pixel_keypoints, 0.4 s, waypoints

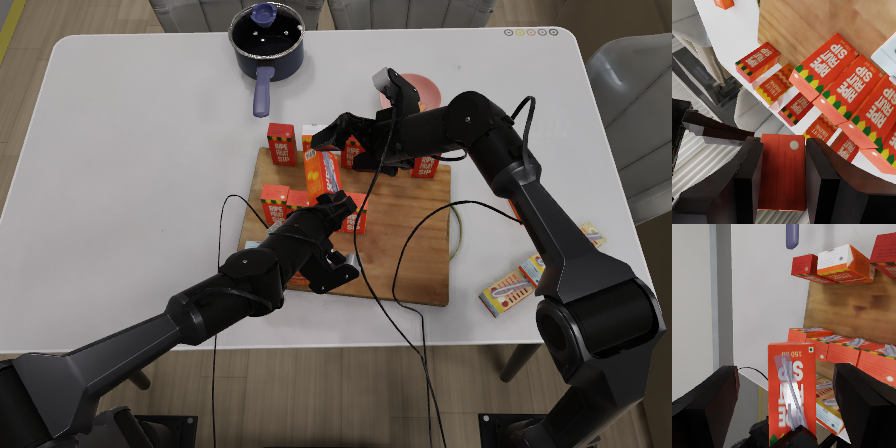R 8 -107 726, -73 7 68, 67 28 69, 72. L -10 -29 734, 37 -43 82, -75 39 54, 29. Camera 863, 0 -43 -90

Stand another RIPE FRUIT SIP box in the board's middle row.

R639362526562359567599400535 L470454450499436461512401467
